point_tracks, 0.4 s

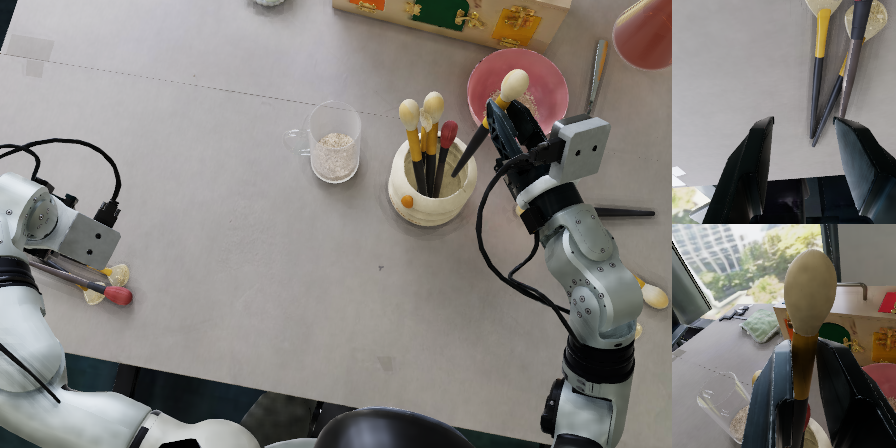R 171 -119 721, -38 -87 31, 89 -26 38, 13. L -337 14 857, -11 19 98, -39 89 -22, 39. Camera 908, 0 -25 -97
0: (558.2, 208.9, 0.683)
1: (489.2, 111.6, 0.714)
2: (514.7, 105.4, 0.727)
10: (29.8, 215.8, 0.740)
11: (49.4, 257.1, 0.851)
12: (72.2, 214.0, 0.864)

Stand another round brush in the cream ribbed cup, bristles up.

0: (556.2, 208.6, 0.683)
1: (491.2, 110.5, 0.716)
2: (506.7, 106.5, 0.724)
10: (22.2, 221.0, 0.740)
11: (39.6, 263.5, 0.849)
12: (62.8, 220.1, 0.864)
